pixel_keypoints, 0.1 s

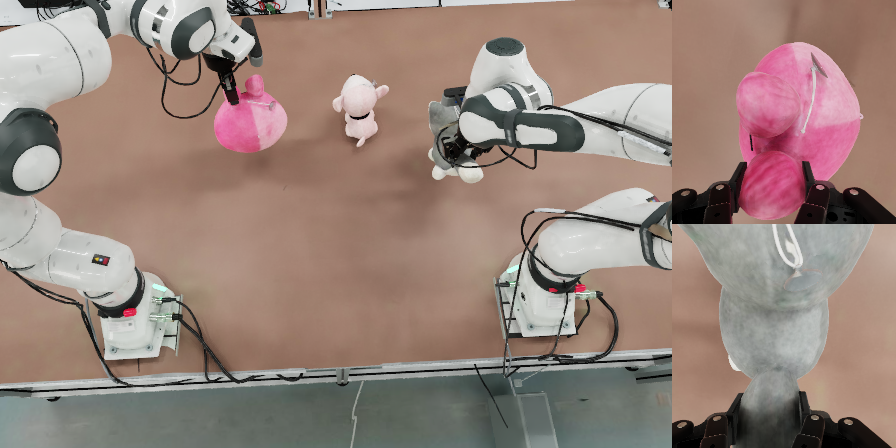R 322 -160 1172, 2 49 87, 98 -16 7, 48. L -264 -331 1170, 0 41 91, 29 87 -39, 50. Camera 1219, -1 -38 -92

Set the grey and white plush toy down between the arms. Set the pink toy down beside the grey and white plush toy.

R598379494584427494594425492 L415280482426336491422322477
